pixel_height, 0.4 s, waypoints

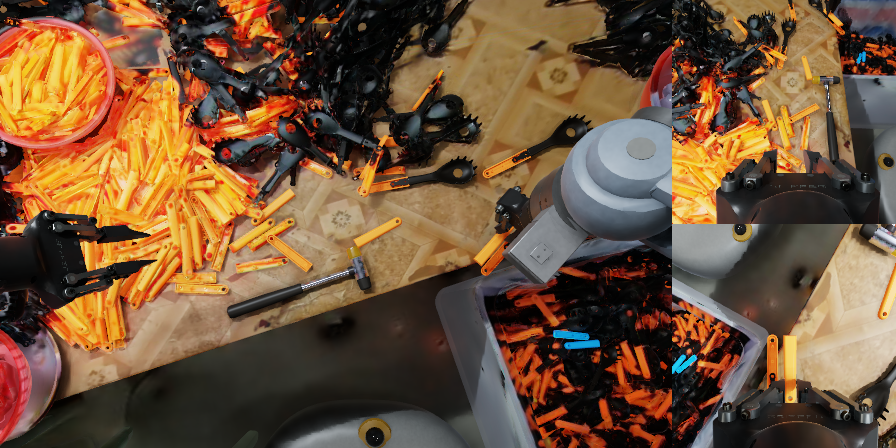R 231 686 102, 0 100 0, -73 0 69, 12. L -217 564 67, 54 82 19, 33 0 -94, 29. Camera 736, 0 99 17, 100 0 0

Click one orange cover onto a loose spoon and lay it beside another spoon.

R510243038500502500488 L145249171500500500501
